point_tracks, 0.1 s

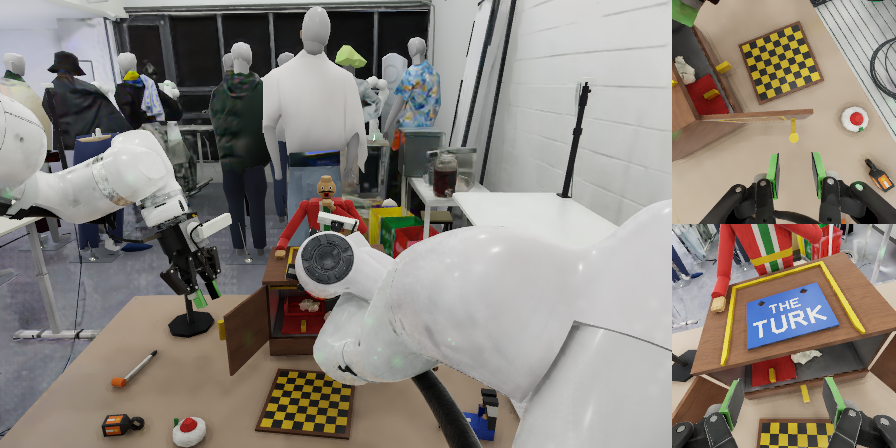R -26 122 885, -4 23 97, 98 21 0, 83. L -258 150 859, 38 91 14, -41 30 -86, 35. Camera 623, -1 -94 -33
0: (324.6, 276.8, 0.768)
1: (299.3, 277.8, 0.885)
2: (347.8, 288.2, 0.885)
10: (182.1, 244.5, 0.842)
11: (198.5, 304.8, 0.835)
12: (216.7, 292.6, 0.882)

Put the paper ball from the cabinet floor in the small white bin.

0: (325.5, 304.5, 0.801)
1: (304.2, 295.3, 0.922)
2: (351.3, 302.2, 0.919)
10: (182.0, 244.4, 0.842)
11: (198.5, 304.8, 0.835)
12: (216.6, 292.6, 0.882)
